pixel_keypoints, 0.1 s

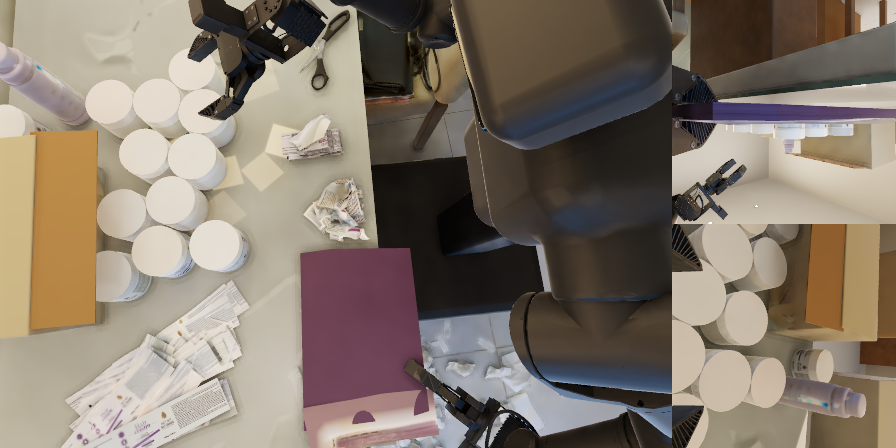R -263 -247 724, -80 28 53, -23 -96 16, 108. L 157 298 826, -80 -59 11, 0 -17 -99, 10. Camera 880, 0 -17 -99

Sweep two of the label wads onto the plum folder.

R404255502366348507357259506 L629766499582714504579711492
